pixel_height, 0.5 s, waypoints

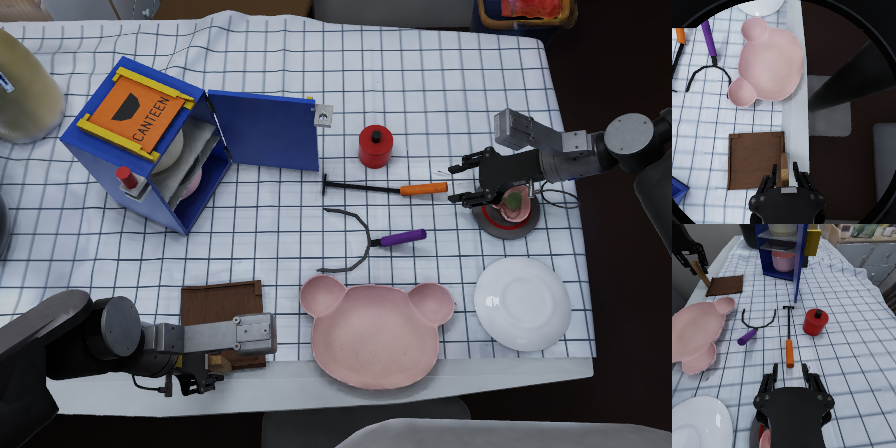R 197 798 389, -77 63 7, 10 0 100, 44. L -172 793 103, 25 97 2, 10 0 -100, 30. Camera 856, 0 93 37, 100 0 0

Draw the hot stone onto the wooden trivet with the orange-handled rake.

R458183058500500500499 L215364062500499500470
